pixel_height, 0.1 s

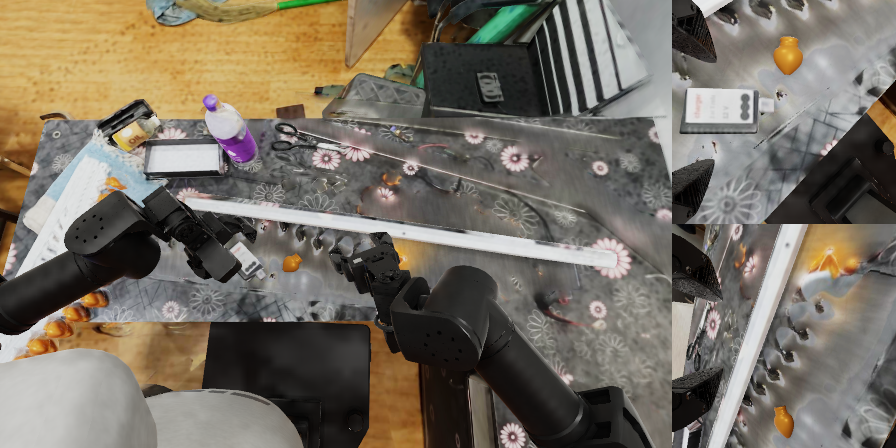R 40 711 156, -19 83 52, -94 0 -35, 67. L -228 790 134, 19 97 -15, -71 3 -70, 92. Camera 854, 0 96 26, 100 0 0

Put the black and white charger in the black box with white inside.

R355242143500500500501 L239259053500500500500
